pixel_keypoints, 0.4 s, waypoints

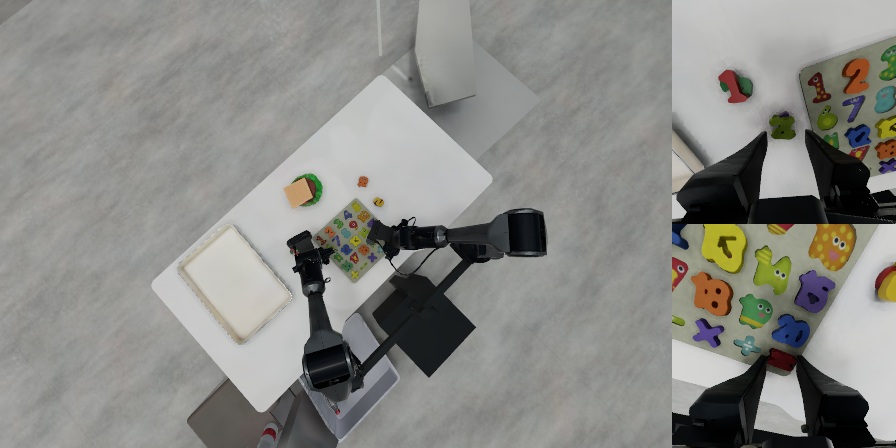R 198 59 920, -1 10 99, 42 -90 10, 35. L -72 125 898, 0 12 99, 88 -47 6, 47. Camera 943, 0 -12 -99

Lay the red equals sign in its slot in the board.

R563523501551538500559512502 L476554514487547512472559512
